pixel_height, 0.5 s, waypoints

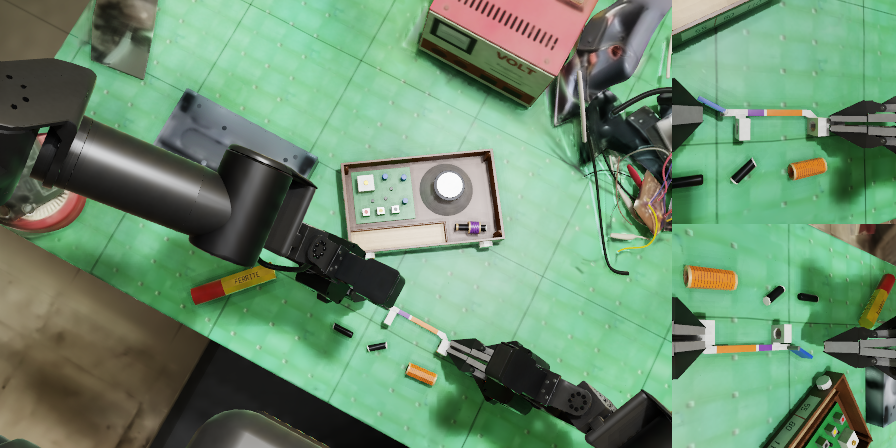R 179 1024 -17, -62 71 34, 48 0 88, 5. L 37 1009 71, 44 86 -24, -48 0 -88, 0. Camera 1059, 0 99 16, 100 0 0

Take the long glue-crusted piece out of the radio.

R461352035500500500495 L456223059490450492517
